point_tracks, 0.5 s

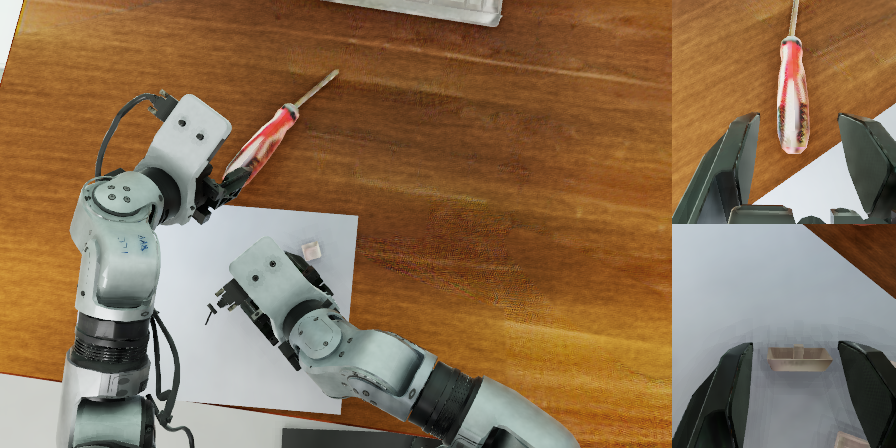R -75 53 849, -45 -38 81, 77 -62 14, 45. L -109 -65 807, 46 -36 82, 77 61 -17, 45. Camera 855, 0 -23 -97
0: (313.4, 330.2, 0.752)
1: (240.0, 294.4, 0.845)
2: (289.0, 255.2, 0.854)
10: (148.2, 198.8, 0.709)
11: (250.7, 178.6, 0.801)
12: (201.8, 139.6, 0.812)

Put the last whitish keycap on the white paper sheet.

0: (312.4, 330.6, 0.751)
1: (238.1, 293.3, 0.842)
2: (288.3, 253.7, 0.851)
10: (148.4, 198.9, 0.709)
11: (251.0, 178.9, 0.801)
12: (201.6, 139.5, 0.812)
